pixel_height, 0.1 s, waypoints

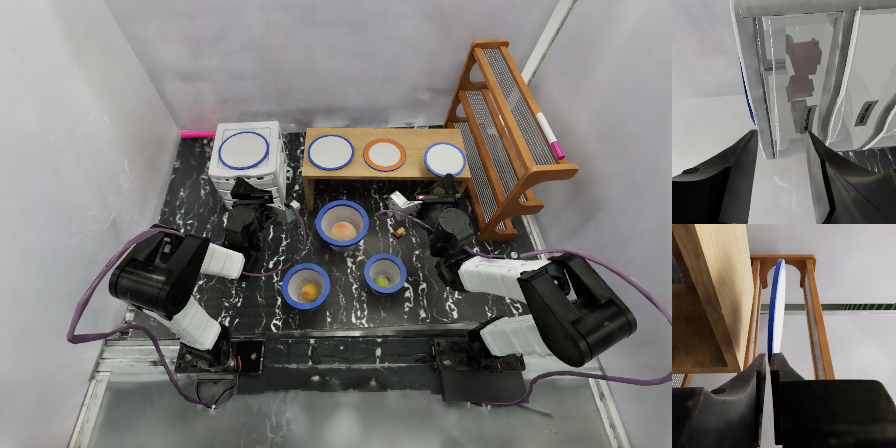R 250 635 494, -1 0 100, 0 -100 0, 4. L -259 694 524, -4 11 99, 2 99 -11, 35. Camera 846, -2 86 51, 100 2 0

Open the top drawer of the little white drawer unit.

R431236188484485495496 L244188152499500501499
